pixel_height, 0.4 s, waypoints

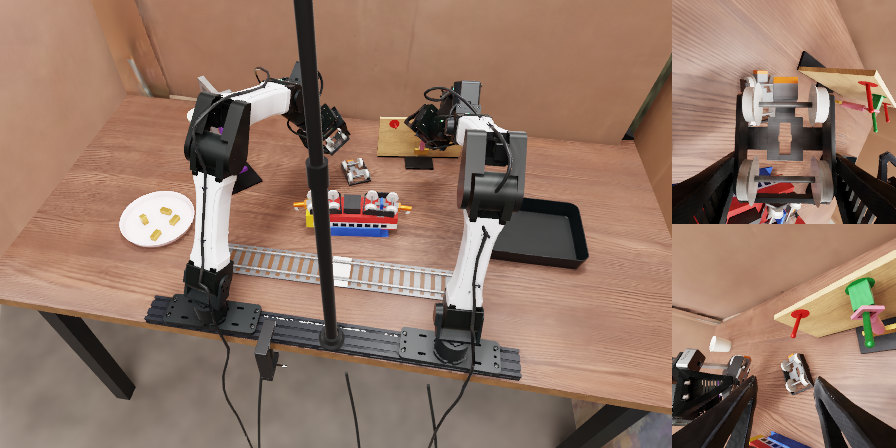R 195 728 956, -48 52 71, 71 70 -3, 41. L 3 775 959, 58 76 28, 72 -64 27, 65. Camera 919, 0 75 66, 100 0 0

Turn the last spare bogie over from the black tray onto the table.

R424129183513509455499 L326147114508487541459
